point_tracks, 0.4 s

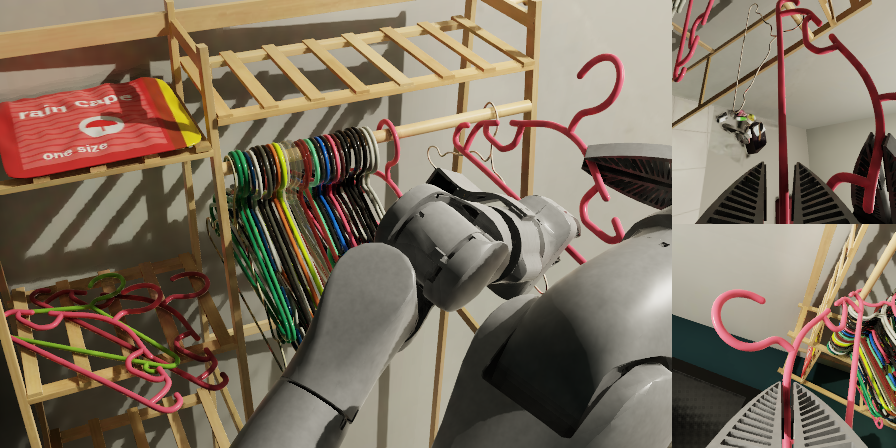R 287 -70 919, -93 -28 25, 2 62 78, 8. L 249 21 933, 51 2 86, 54 -78 -31, 27. Camera 824, 0 -84 -54
0: (710.7, 189.6, 0.889)
1: (600.2, 151.6, 0.908)
2: (594.5, 169.0, 0.930)
10: (525.0, 243.5, 0.830)
11: (572.5, 226.7, 0.925)
12: (546.6, 259.1, 0.940)

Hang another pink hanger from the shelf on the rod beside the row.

0: (710.7, 189.6, 0.889)
1: (599.4, 154.0, 0.912)
2: (595.4, 166.4, 0.927)
10: (430.0, 210.7, 0.867)
11: (474.3, 178.6, 0.965)
12: (452.6, 212.5, 0.983)
